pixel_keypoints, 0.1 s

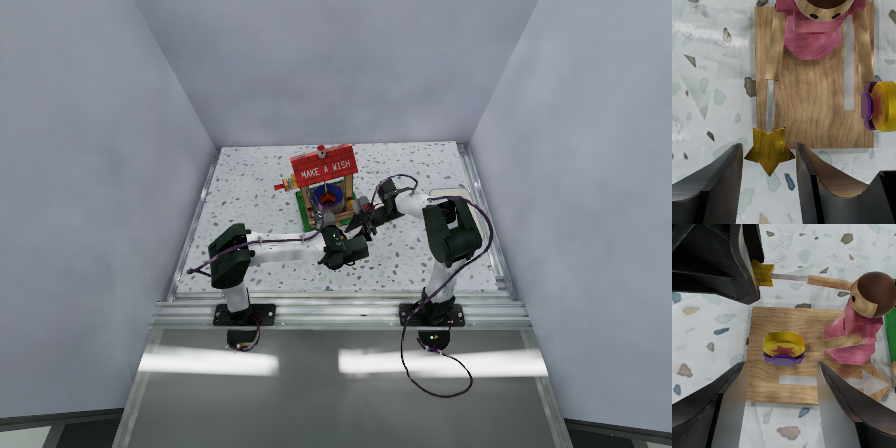R 45 37 939, -91 40 10, -30 -82 49, 39. L -30 91 934, -17 -20 96, 97 -22 13, 29. Camera 932, -5 -51 -86

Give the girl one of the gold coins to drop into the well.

R557488488528525489521503503 L496562509496542507485546509
